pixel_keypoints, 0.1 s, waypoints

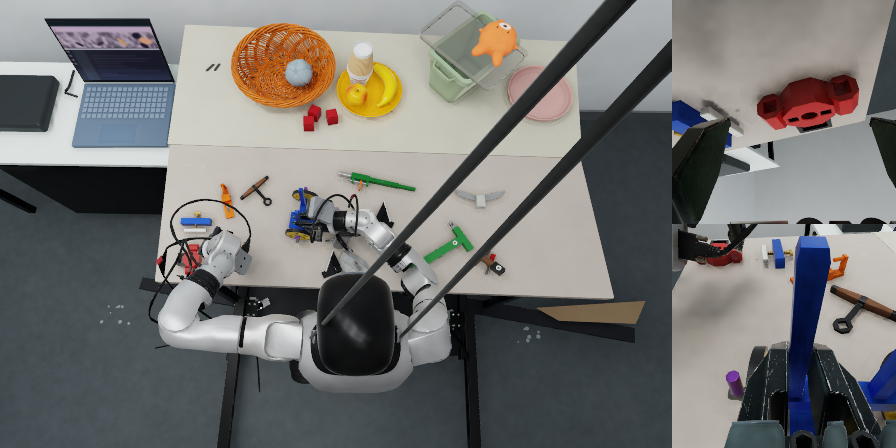R -95 -10 1023, -93 -2 37, 14 -94 30, 10. L -319 77 1019, -54 19 82, -30 87 -40, 81. Camera 1046, 1 -31 -95

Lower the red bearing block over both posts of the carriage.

R507495500461500501463489499 L333529487341580506346516499
